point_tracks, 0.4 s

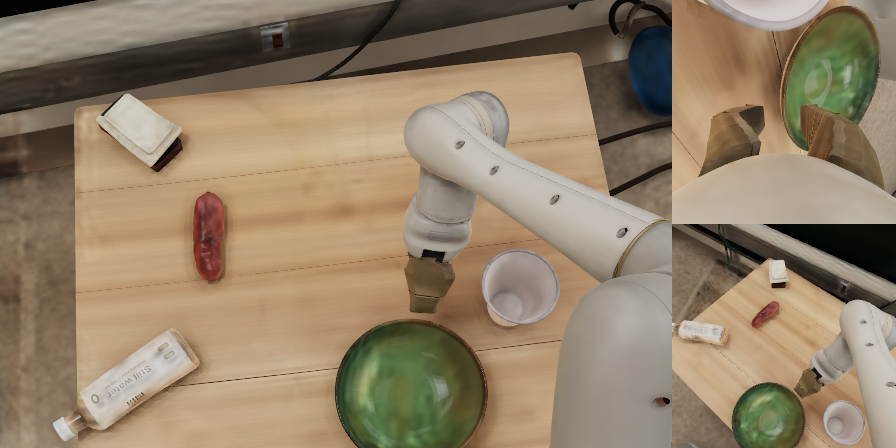R 118 103 1291, -8 81 58, -12 57 -82, 56. Camera 1334, 0 -35 -94
0: (434.8, 227.8, 1.221)
1: (423.8, 282.2, 1.321)
2: (421.5, 317.3, 1.260)

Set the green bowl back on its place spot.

0: (432.4, 243.7, 1.237)
1: (421.7, 296.5, 1.337)
2: (419.1, 331.8, 1.275)
